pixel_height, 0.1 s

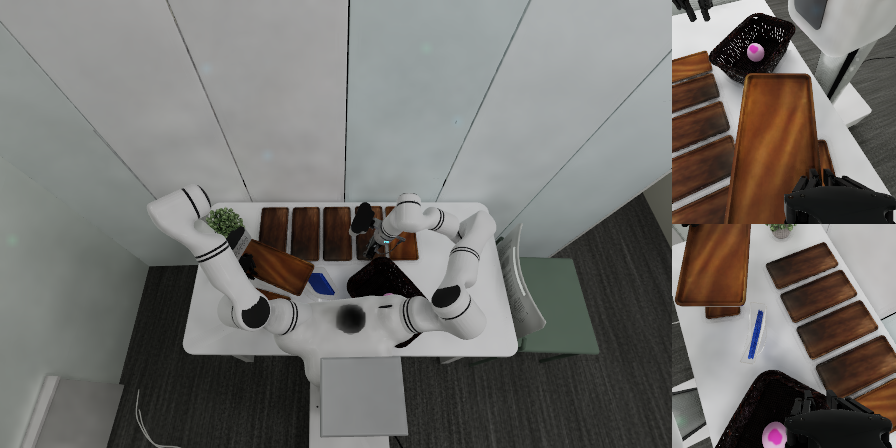R 89 1049 449, -24 97 9, 38 1 93, 17. L -283 1059 369, 39 91 -17, -40 0 -92, 6. Camera 1305, -1 89 46, 100 2 0

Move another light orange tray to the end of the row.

R367251258500496500501 L262272245500499500494
